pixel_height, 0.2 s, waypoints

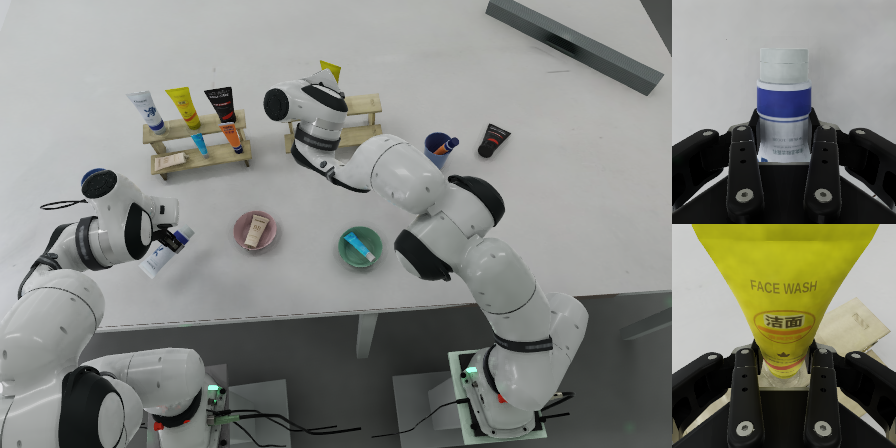R -35 963 902, 32 63 71, 91 1 -42, 37. L -446 1060 477, 6 99 8, 77 0 -64, 38. Camera 1143, -2 89 45, 100 2 0

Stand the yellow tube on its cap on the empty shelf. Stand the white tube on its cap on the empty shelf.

R330093166501498498463 L174243083499500500462
